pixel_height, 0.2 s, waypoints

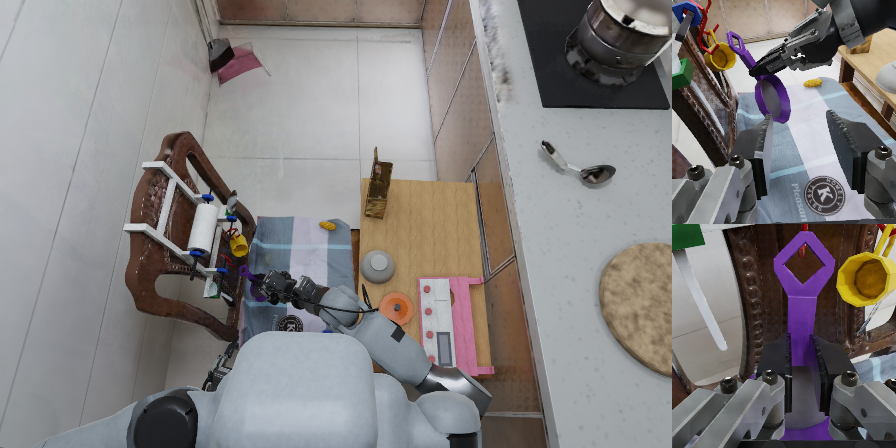R -223 1148 345, -78 48 39, 44 0 90, 14. L -221 1092 165, 24 37 90, 97 0 -26, 34. Camera 1420, 1 91 41, 100 -1 0

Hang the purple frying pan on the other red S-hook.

R250278272494495499486 L245342329500500500501
